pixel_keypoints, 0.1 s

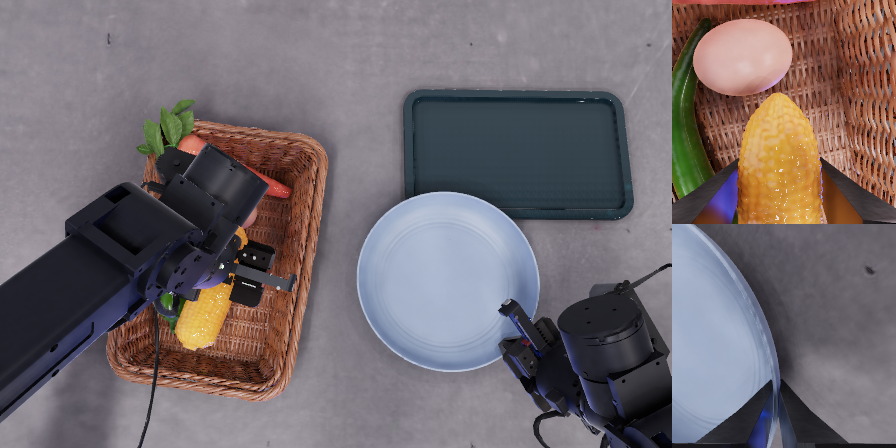R 182 130 704, -32 -11 94, 58 76 29, 4. L -118 43 705, 6 11 99, 95 30 -9, 43. Camera 754, 0 -27 -96

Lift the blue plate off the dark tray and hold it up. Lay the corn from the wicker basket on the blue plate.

R754712478670648481679668480 L360542442401559455382551449
